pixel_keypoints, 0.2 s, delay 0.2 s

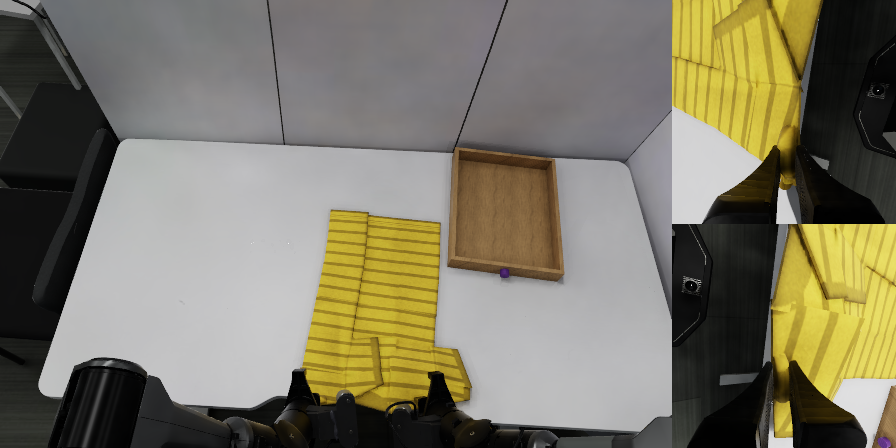R 148 314 866, -21 8 97, -8 -99 6, 12. L -42 308 868, 14 5 99, 7 100 -6, 12. Camera 960, 0 -49 -87

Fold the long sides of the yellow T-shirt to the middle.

R616806504587783504587765504 L461804500477776500477759499
